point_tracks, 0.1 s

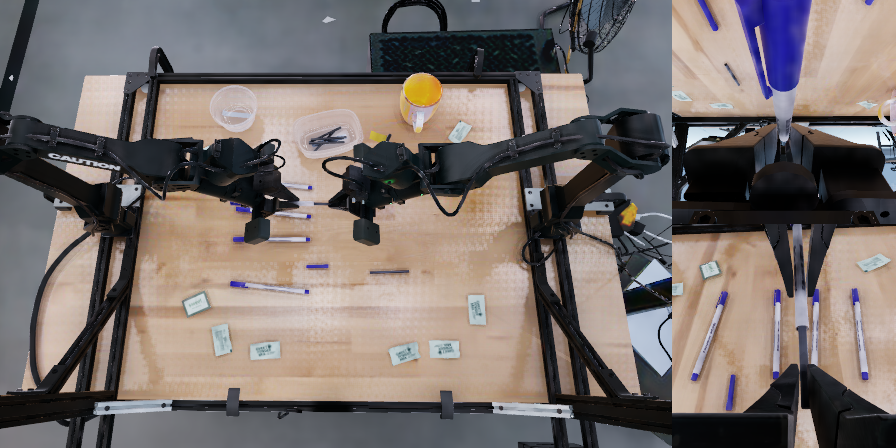R -2 -40 873, -78 18 60, 2 -95 31, 4. L -81 -40 874, 76 21 61, 1 -95 31, 8. Camera 972, -1 -31 -95
0: (389.4, 188.1, 0.801)
1: (334.9, 209.0, 0.869)
2: (335.1, 196.8, 0.876)
10: (235.7, 186.1, 0.800)
11: (293.3, 195.5, 0.878)
12: (292.7, 209.6, 0.869)

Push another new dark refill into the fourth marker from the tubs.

0: (382.3, 187.9, 0.801)
1: (328.5, 207.8, 0.870)
2: (328.7, 197.8, 0.876)
10: (235.7, 186.1, 0.800)
11: (293.2, 197.6, 0.877)
12: (292.8, 207.6, 0.871)
